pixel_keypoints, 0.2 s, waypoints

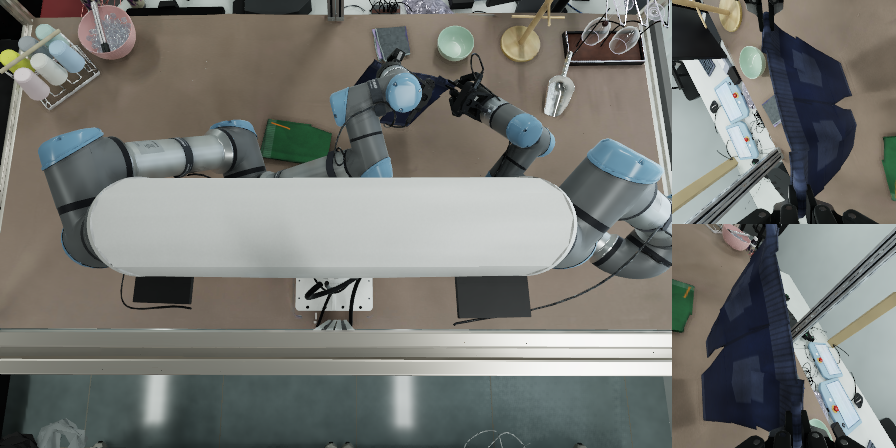R 338 -408 1285, -41 -60 68, 38 -80 -47, 12. L 131 -419 1189, -4 -48 88, -45 79 41, 12. Camera 1530, -1 -20 -98

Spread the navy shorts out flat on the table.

R650313443620320462621308470 L551297500541318506543308517
